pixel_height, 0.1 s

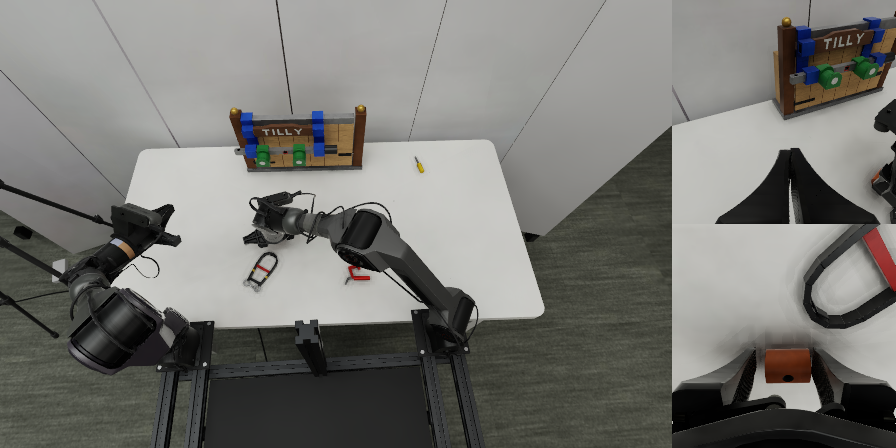R -175 918 447, -8 97 24, -95 -1 -31, 48. L -390 707 416, 34 34 88, 93 0 -36, 0. Camera 936, 0 88 47, 100 0 0

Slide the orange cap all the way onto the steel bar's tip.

R276238018501500500455 L168210229
